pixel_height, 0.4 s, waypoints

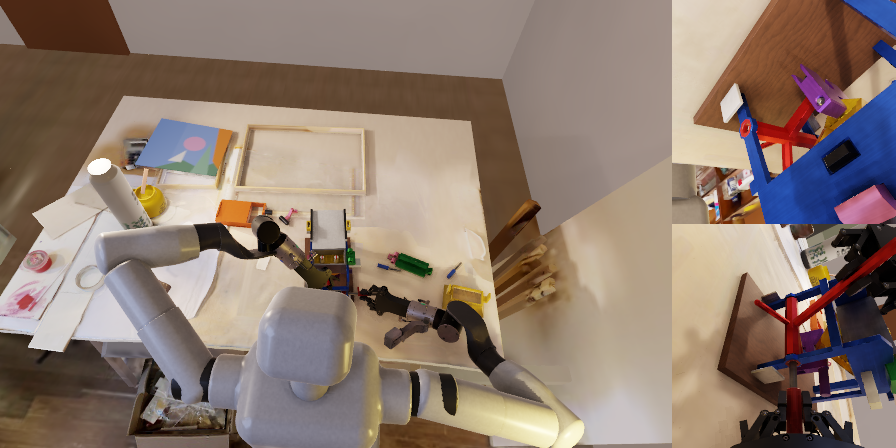R 113 1096 510, -88 22 42, -1 -90 44, 14. L 10 1015 475, 62 71 -32, 69 -30 66, 11. Camera 1152, 2 82 57, 100 -3 0

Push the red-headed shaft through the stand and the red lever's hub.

R361295056500500500486 L330294136500500500489
